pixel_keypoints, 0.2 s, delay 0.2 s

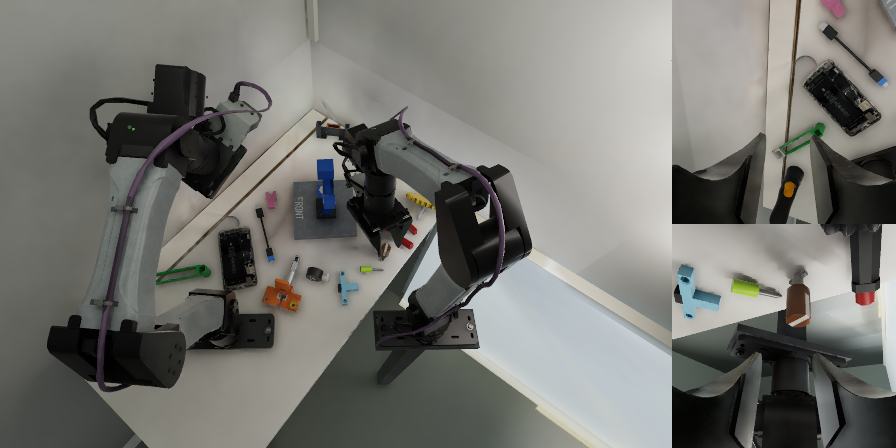R 103 42 826, 5 62 78, 90 -37 24, 41. L -226 -81 711, 3 -4 100, 79 62 0, 36. Camera 837, 1 -47 -88

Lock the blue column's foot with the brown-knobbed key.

R551466511532525518559505519 L345423500384445500362418500
